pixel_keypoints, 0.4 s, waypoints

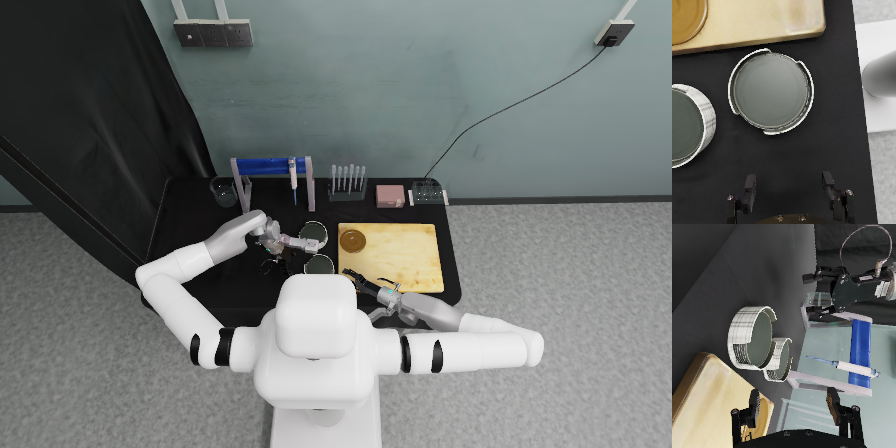R 46 190 1272, -78 -31 55, -26 -63 -73, 69. L -166 144 1322, 25 49 83, -8 87 -49, 69. Camera 1329, 2 -49 -87

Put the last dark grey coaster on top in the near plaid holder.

done
